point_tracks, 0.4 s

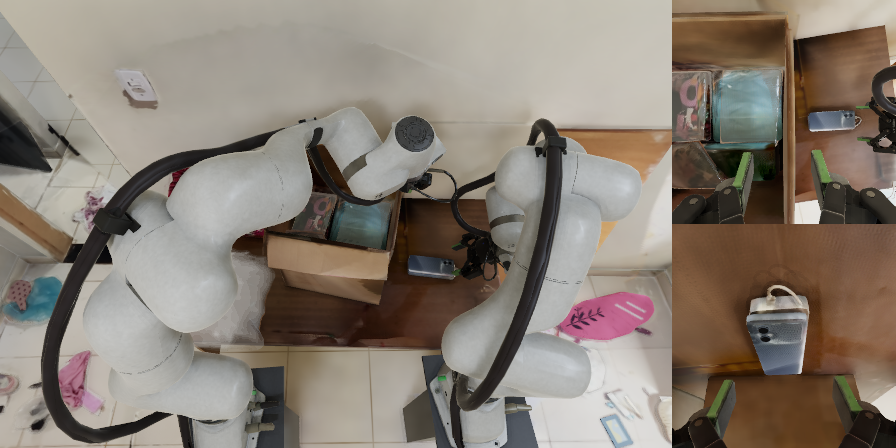R 387 122 1319, -56 34 76, -15 86 -49, 87. L 159 -95 1024, 7 17 98, 99 12 -9, 55. Camera 1304, -2 -50 -87
0: (484.3, 250.5, 1.228)
1: (453.8, 246.6, 1.346)
2: (453.7, 276.0, 1.293)
10: (402.8, 172.5, 0.906)
11: (413.0, 188.3, 1.021)
12: (383.7, 185.0, 1.027)

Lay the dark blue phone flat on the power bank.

0: (483.9, 250.2, 1.231)
1: (453.5, 246.5, 1.348)
2: (453.5, 276.0, 1.295)
10: (403.1, 173.3, 0.907)
11: (413.3, 189.1, 1.022)
12: (384.0, 185.7, 1.029)
